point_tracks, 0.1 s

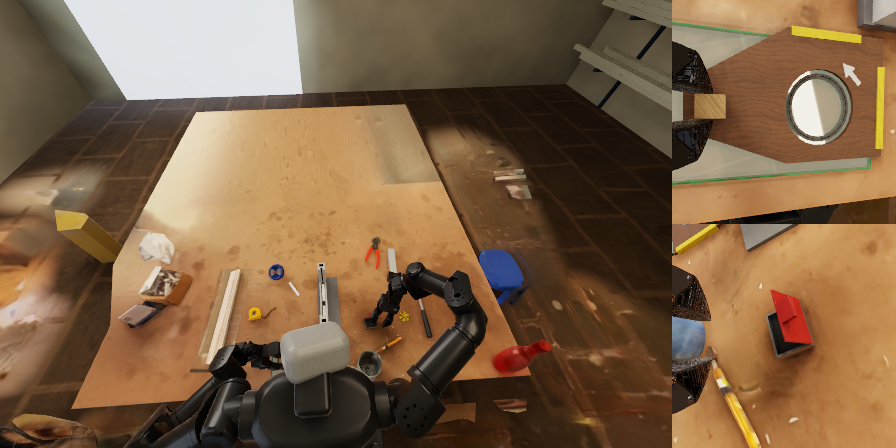R 193 450 1165, -23 82 52, 96 27 -1, 32. L -248 614 1156, 43 54 72, 8 77 -63, 20. Camera 1307, -1 -63 -78
0: (387.7, 306.6, 1.103)
1: (373.3, 322.5, 1.165)
2: (384.5, 325.7, 1.165)
10: (263.6, 356.8, 1.069)
11: (280.2, 366.5, 1.143)
12: (280.7, 356.5, 1.168)

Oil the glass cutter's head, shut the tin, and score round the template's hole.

0: (388.7, 309.3, 1.096)
1: (373.8, 324.5, 1.161)
2: (384.8, 328.4, 1.158)
10: (263.3, 357.0, 1.070)
11: (279.9, 365.3, 1.148)
12: (280.2, 358.3, 1.166)
